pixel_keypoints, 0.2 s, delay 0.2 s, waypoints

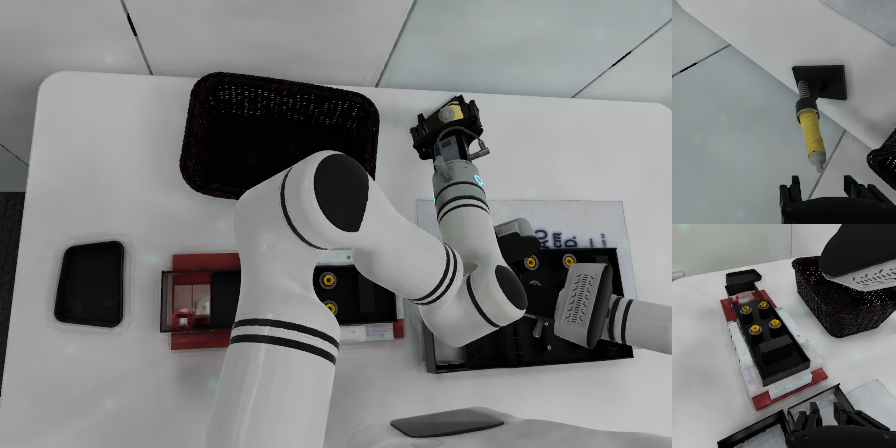R 201 96 782, -75 -11 65, 36 -90 25, 15. L 150 -153 723, 4 -70 71, -85 35 39, 48. Camera 858, 14 -22 -97

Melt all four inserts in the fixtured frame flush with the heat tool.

R711619500628612499634576501 L621413550587353545633322544
